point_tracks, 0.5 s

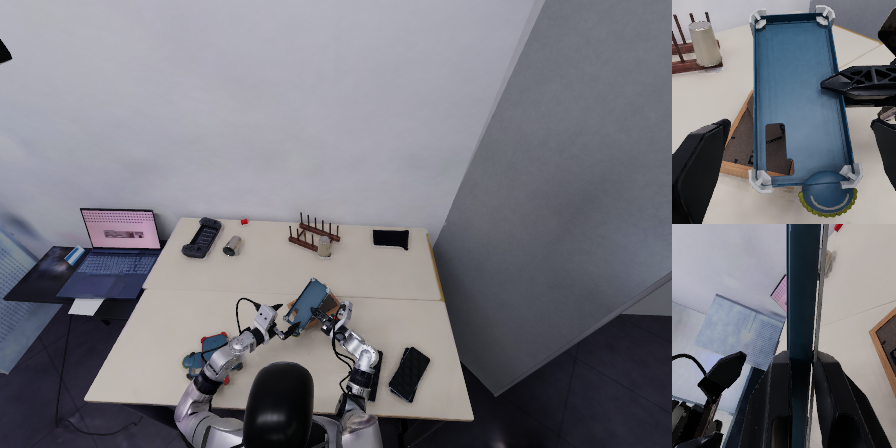R -72 283 954, -74 -46 49, 30 42 86, 13. L -149 285 913, 66 -31 69, 73 48 -48, 82. Camera 1036, 2 -70 -71
0: (341.7, 334.0, 0.896)
1: (312.3, 309.5, 0.940)
2: (316.0, 311.2, 0.968)
10: (256.0, 336.9, 0.830)
11: (299.4, 325.5, 0.888)
12: (278.1, 304.9, 0.938)

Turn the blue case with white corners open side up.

0: (339.5, 333.4, 0.892)
1: (309.9, 309.8, 0.938)
2: (312.2, 310.6, 0.956)
10: (261.1, 333.2, 0.838)
11: (303.9, 321.6, 0.895)
12: (282.3, 301.1, 0.944)
